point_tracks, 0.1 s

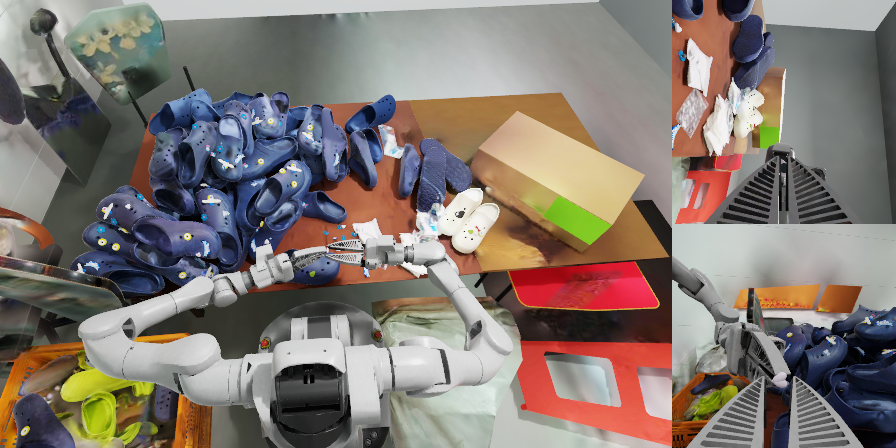R -16 92 1195, -100 -3 4, 4 -86 51, 26. L -45 91 1189, 91 -33 26, 0 -62 -78, 5. Camera 1298, -1 -55 -84
0: (367.2, 252.9, 1.190)
1: (330.7, 258.1, 1.183)
2: (331.4, 245.6, 1.207)
10: (288.1, 264.4, 1.159)
11: (322.2, 249.2, 1.179)
12: (322.4, 253.5, 1.199)

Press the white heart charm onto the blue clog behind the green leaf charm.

0: (367.2, 252.3, 1.187)
1: (330.6, 257.6, 1.179)
2: (331.3, 244.7, 1.203)
10: (288.1, 264.4, 1.159)
11: (322.2, 249.6, 1.181)
12: (322.4, 253.2, 1.198)
